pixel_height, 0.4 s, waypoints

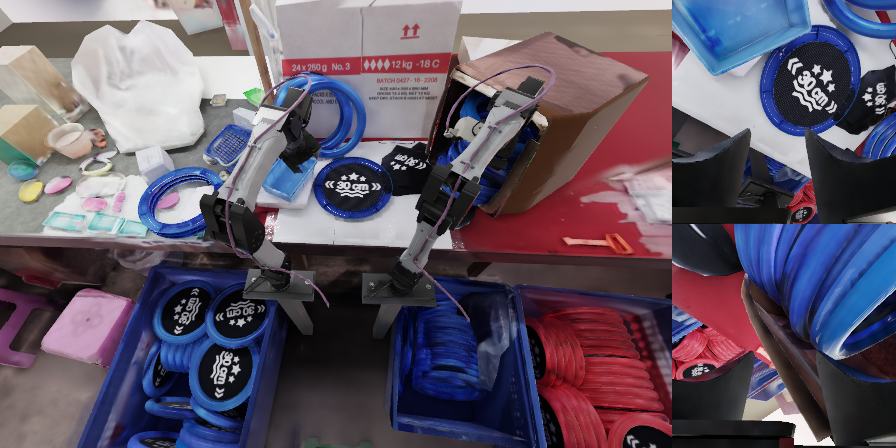R 442 599 576, 22 90 38, 42 -44 80, 65. L -114 620 598, -5 86 51, 74 -30 60, 57. Camera 866, -3 85 52, 100 4 0

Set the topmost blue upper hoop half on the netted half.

R506151279504498497499 L307162247500500500499
